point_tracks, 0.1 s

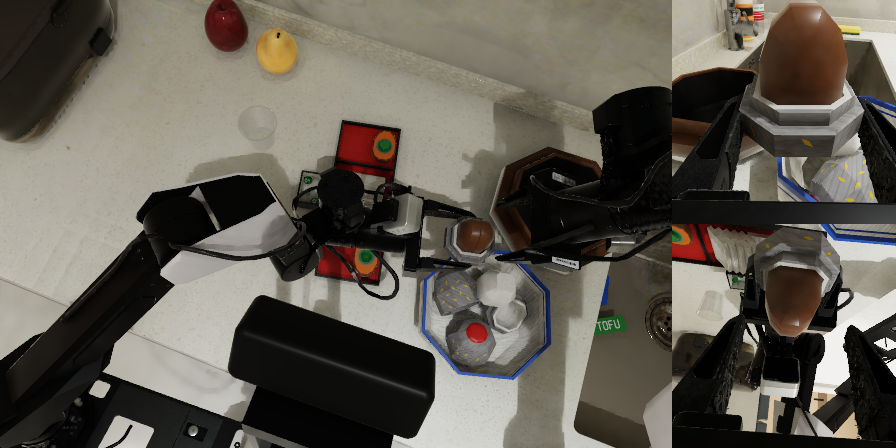R 201 8 574, -47 18 86, -12 96 -26, 60. L 175 23 645, 99 12 -11, -15 95 -28, 64. Camera 781, 1 -28 -96
0: (599.8, 209.9, 0.470)
1: (505.6, 198.6, 0.584)
2: (503.6, 263.1, 0.563)
10: (377.2, 230.1, 0.658)
11: (464.0, 271.4, 0.633)
12: (468.4, 211.3, 0.657)

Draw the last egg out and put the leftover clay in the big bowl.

0: (584.0, 207.7, 0.479)
1: (493.7, 198.1, 0.592)
2: (491.0, 260.7, 0.570)
10: (377.2, 230.0, 0.658)
11: (464.3, 266.3, 0.635)
12: (468.0, 216.1, 0.655)
